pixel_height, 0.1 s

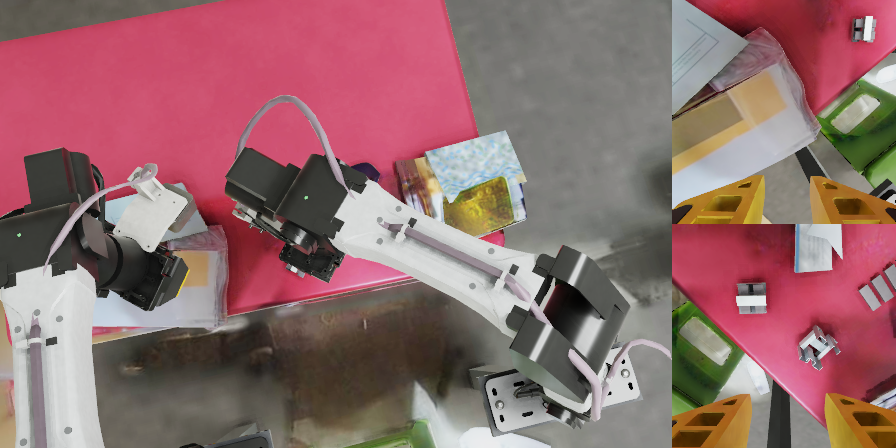R -14 848 143, 1 100 0, 44 -1 90, 38. L -207 804 104, 25 97 5, 87 -20 -45, 22. Camera 959, 0 98 19, 100 0 0

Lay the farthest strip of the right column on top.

done
